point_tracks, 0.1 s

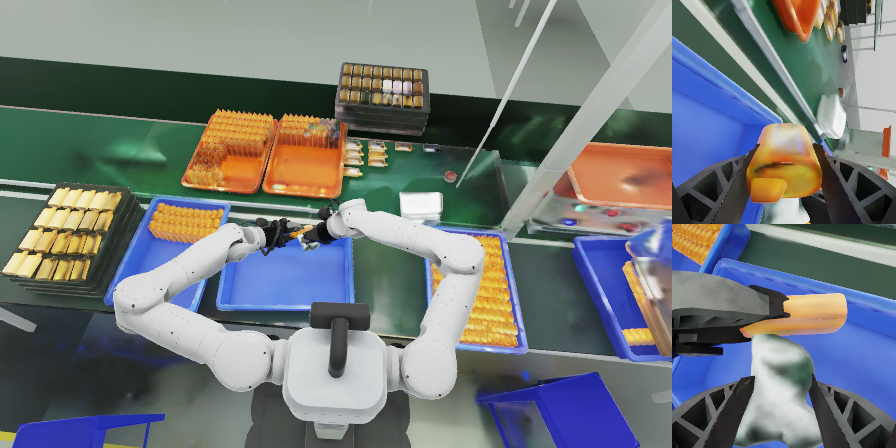R -99 58 1254, -61 30 73, 75 -7 65, 41. L -128 26 1276, 72 -11 69, 44 -69 -57, 40. Camera 1273, 2 -55 -83
0: (328.0, 231.1, 1.166)
1: (300.0, 242.0, 1.234)
2: (314.2, 240.2, 1.274)
10: (270.4, 236.1, 1.193)
11: (302.7, 225.5, 1.258)
12: (296.1, 237.2, 1.293)

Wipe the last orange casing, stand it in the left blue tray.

0: (329.5, 233.4, 1.159)
1: (306.0, 243.6, 1.240)
2: (310.6, 242.9, 1.253)
10: (265.0, 235.6, 1.189)
11: (295.9, 229.8, 1.264)
12: (293.7, 233.6, 1.276)
